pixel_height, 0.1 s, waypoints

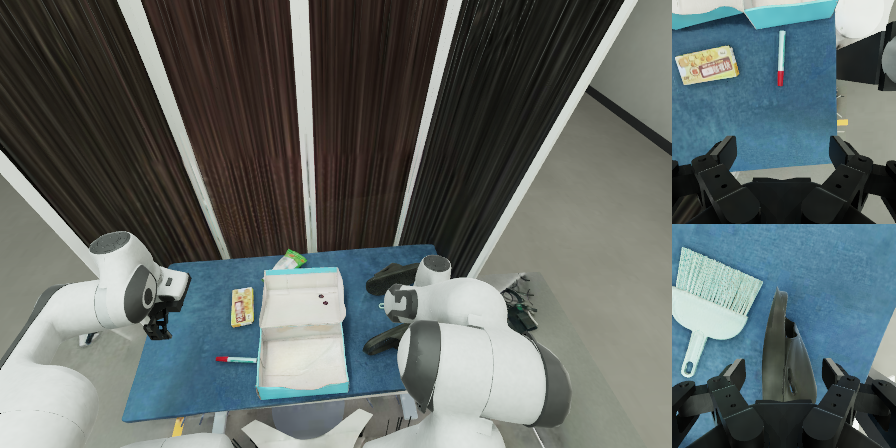R 294 1006 486, 6 100 -3, 39 -5 -92, 72. L -422 800 389, 0 100 1, 1 1 -100, 85. Camera 1127, 1 73 68, 100 -1 0

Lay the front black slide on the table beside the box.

R424313198499500501499 L174320327
